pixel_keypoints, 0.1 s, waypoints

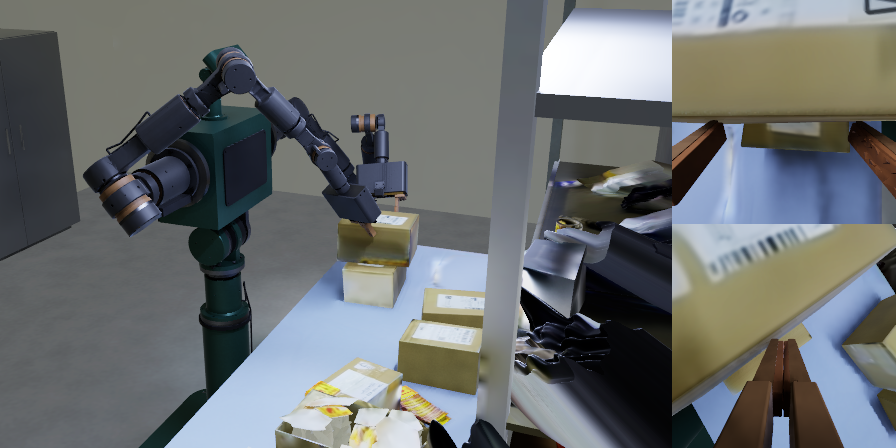R 91 20 1952, 49 72 49, 61 12 -78, 0. L 130 -24 2106, -1 97 -25, -97 6 25, 72. Camera 896, 0 -94 -34

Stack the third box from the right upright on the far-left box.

R512466502531516503536517503 L545432502529494501561491502
